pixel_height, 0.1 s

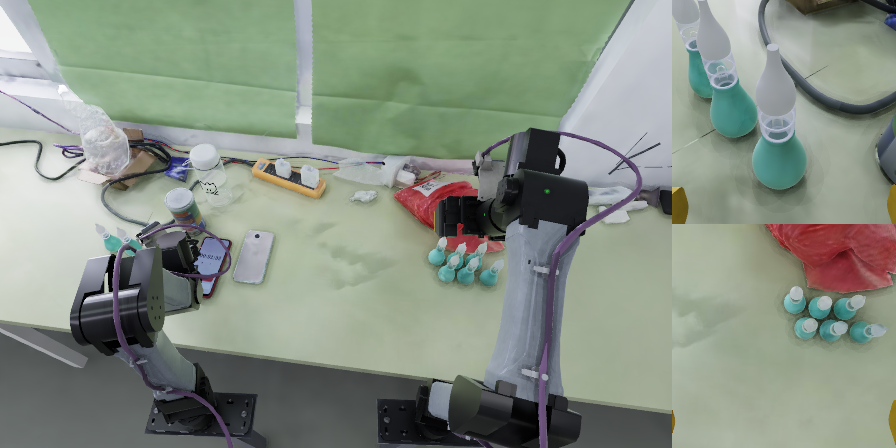R 248 547 382, 0 88 48, 100 2 -3, 93. L -421 802 476, -64 40 65, 72 0 70, 85. Camera 871, 1 82 57, 100 -1 0

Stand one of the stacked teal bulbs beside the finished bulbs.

L160250067500499500499
